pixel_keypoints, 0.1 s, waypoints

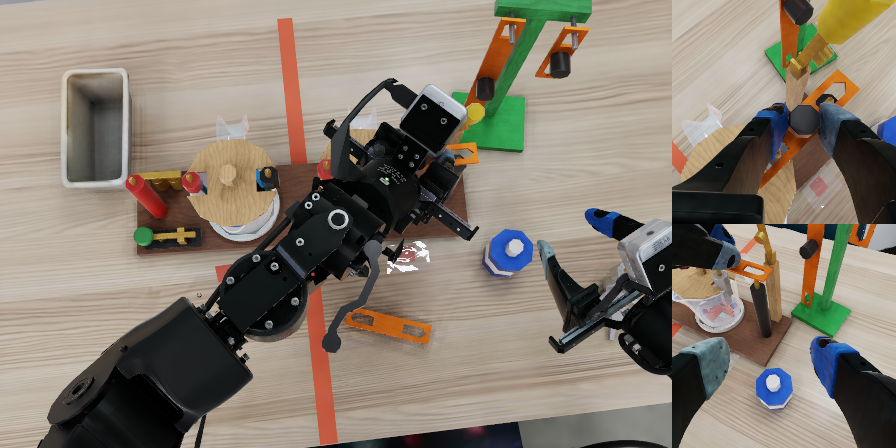R 215 11 642, -49 -65 58, 85 -52 13, 48. L 96 -72 694, 49 -42 76, 78 61 -16, 18. Camera 817, 0 -25 -97

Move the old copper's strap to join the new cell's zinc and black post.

R831663500701548500764487500 L544474524605411522589393518
